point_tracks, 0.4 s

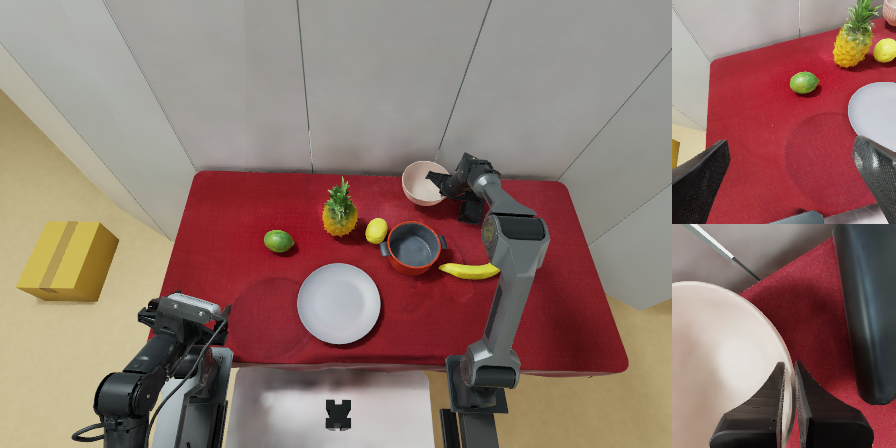R 330 -92 1087, -1 14 99, 88 47 -6, 7. L -267 159 725, 14 -40 91, 97 26 -4, 100. Camera 962, 0 -50 -87
0: (460.1, 183.1, 0.968)
1: (442.3, 191.1, 1.088)
2: (450.3, 195.3, 1.086)
10: (168.4, 345.7, 0.616)
11: (230.9, 311.5, 0.723)
12: (173.8, 295.6, 0.727)

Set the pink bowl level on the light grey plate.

0: (464.5, 181.4, 0.935)
1: (446.6, 190.4, 1.054)
2: (452.8, 193.6, 1.053)
